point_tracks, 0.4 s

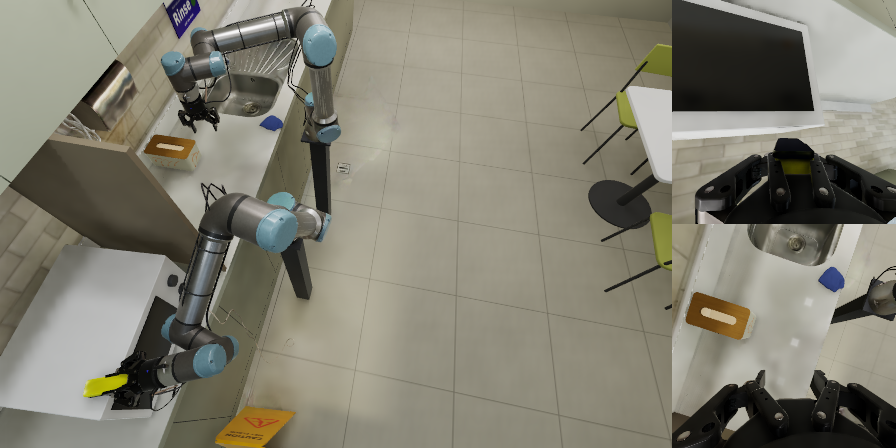R -534 -385 1339, 1 48 88, 99 -11 5, 79. L -601 428 869, -95 28 14, 16 82 -55, 36. Camera 1293, 0 -49 -87
0: (194.6, 106.9, 1.234)
1: (193.6, 131.4, 1.336)
2: (218.1, 129.0, 1.341)
10: (149.7, 374.9, 0.853)
11: (108.1, 396.3, 0.854)
12: (112.7, 373.2, 0.884)

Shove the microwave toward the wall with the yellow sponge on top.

0: (194.5, 106.9, 1.233)
1: (193.5, 131.3, 1.336)
2: (218.1, 129.0, 1.341)
10: (156.4, 381.3, 0.834)
11: (117.7, 392.1, 0.854)
12: (120.1, 383.8, 0.866)
